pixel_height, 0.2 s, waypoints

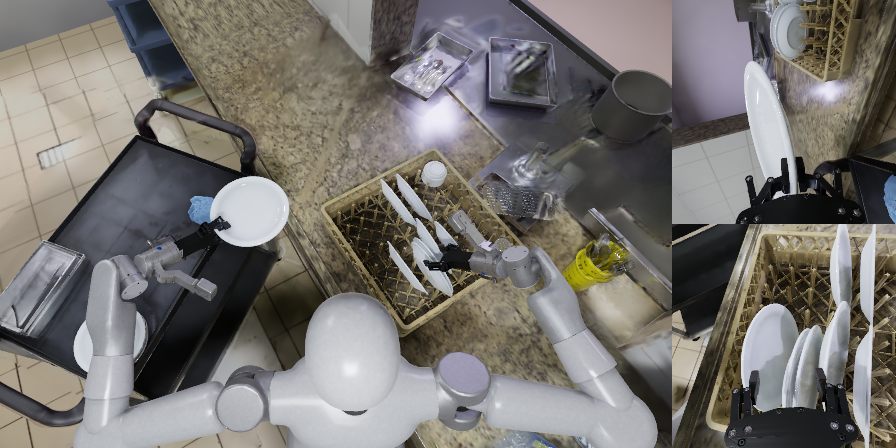R 280 1058 465, -55 72 43, 71 12 70, 62. L -284 932 488, 70 33 64, -26 95 -19, 8. Camera 1308, 0 88 47, 100 0 0

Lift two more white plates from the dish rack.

R446264247491508500501 L225228376500500500492
